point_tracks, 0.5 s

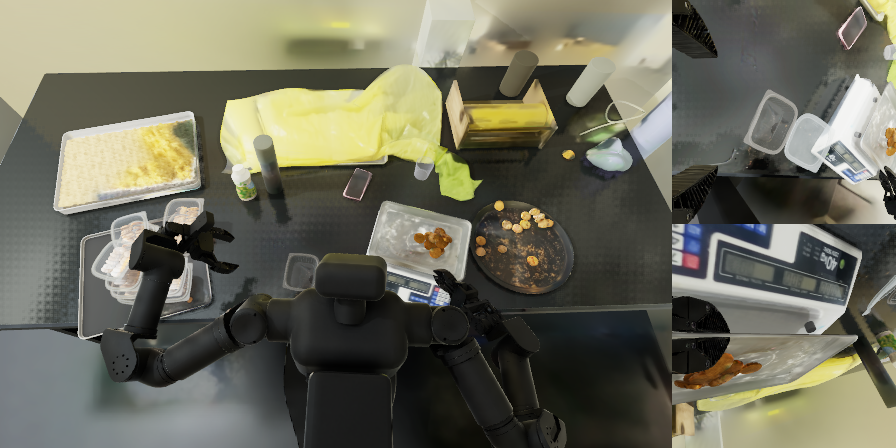R 351 169 1251, -43 -52 74, 15 -85 -51, 3. L -327 100 1201, 66 27 70, 29 77 -57, 105. Camera 1327, 1 -46 -89
0: (461.3, 295.9, 1.163)
1: (436.6, 275.4, 1.257)
2: (438.5, 270.2, 1.246)
10: (204.6, 246.0, 1.117)
11: (240.3, 270.1, 1.165)
12: (235.2, 239.3, 1.237)

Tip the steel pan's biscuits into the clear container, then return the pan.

0: (462.3, 294.9, 1.153)
1: (437.4, 273.6, 1.246)
2: (439.2, 269.1, 1.236)
10: (204.6, 246.1, 1.117)
11: (240.3, 270.1, 1.165)
12: (235.2, 239.4, 1.237)
